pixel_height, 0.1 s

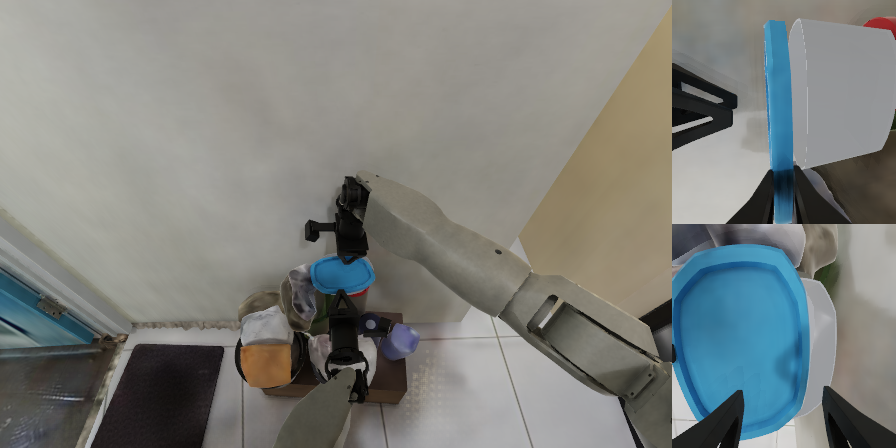R 20 681 459, -13 99 -1, -9 0 100, 49. L 10 726 366, -4 13 99, -1 99 -14, 12. Base. Camera 1318, 0 78 63, 100 1 0

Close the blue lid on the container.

R346253635501498494495 L344288591499501500488 B500500500
